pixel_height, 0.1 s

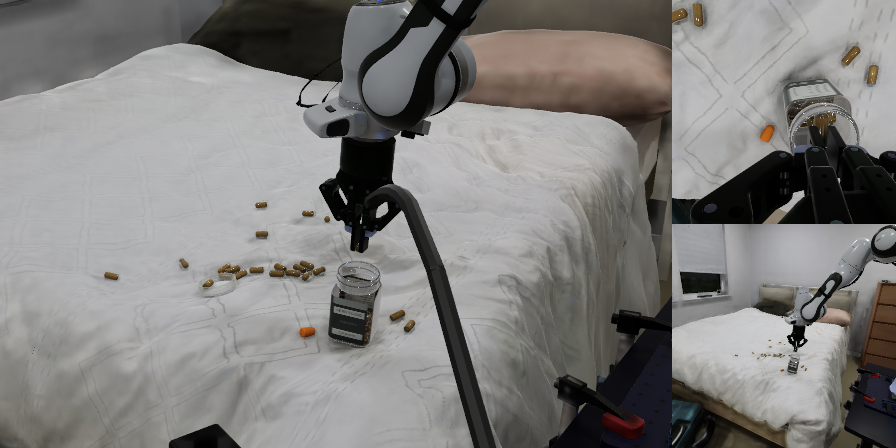R 34 538 1204, -7 100 5, 90 8 -42, 10. Camera 687, 0 39 92, 100 0 0

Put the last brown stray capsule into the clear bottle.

R365241157502503500490
